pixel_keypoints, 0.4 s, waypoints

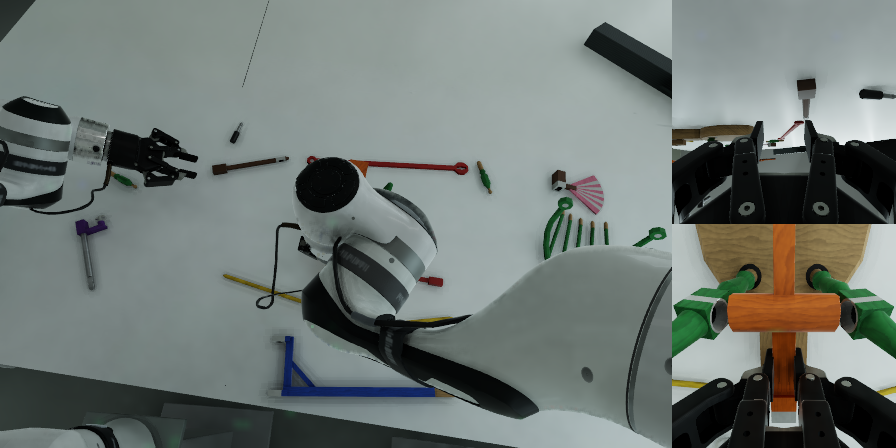R 1 72 707, 2 33 94, 98 19 -9, 17. L -330 -132 833, 82 16 55, -8 -92 39, 42. Camera 756, 1 -45 -89

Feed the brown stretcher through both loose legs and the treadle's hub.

R499529500496553499506557501 L308390535365387532366422527
